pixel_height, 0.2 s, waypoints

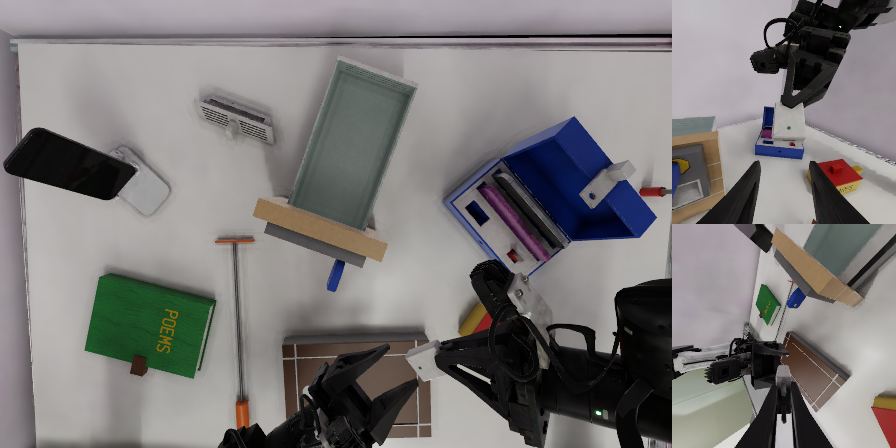R 112 358 -170, -78 61 -9, 56 77 31, 14. L 61 409 -210, 75 -10 65, 64 -12 -76, 49. Camera 599, -2 100 -8, 100 2 0

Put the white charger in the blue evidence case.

R468314215520497482486 L383392210504500495499
